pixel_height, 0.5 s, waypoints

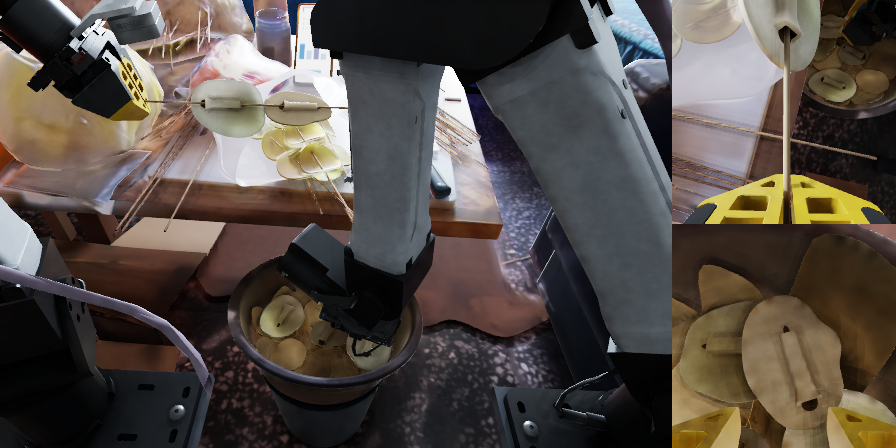R 47 511 360, 5 83 56, 95 14 -29, 37. L -216 234 432, 56 82 9, 16 0 -99, 1. Camera 798, 2 69 73, 100 -3 0

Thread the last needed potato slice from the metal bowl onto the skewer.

R357308292500500502501 L138107564500501500499
